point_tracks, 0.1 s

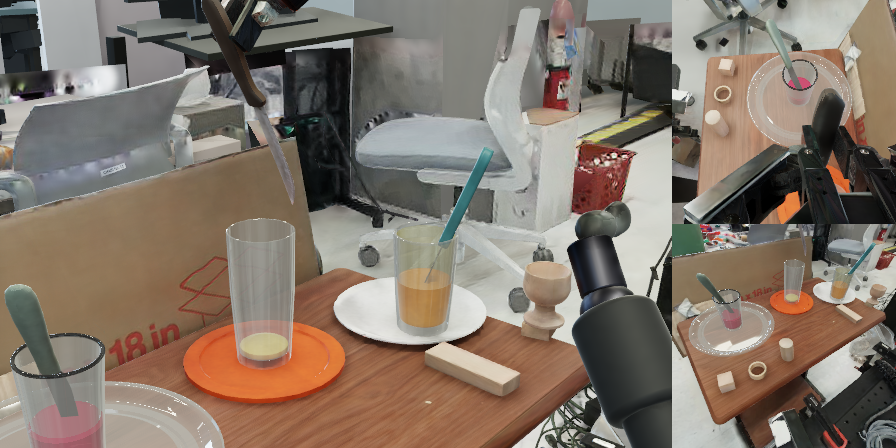R -80 -155 734, -44 87 -21, -72 -21 66, 19. Camera 434, 0 -94 -35
0: (303.8, -87.6, 0.759)
1: (252.5, 33.3, 0.721)
2: (220.9, 30.0, 0.747)

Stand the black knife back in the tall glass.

0: (298.1, -83.1, 0.772)
1: (233.6, 28.7, 0.735)
2: (217.9, 27.0, 0.748)
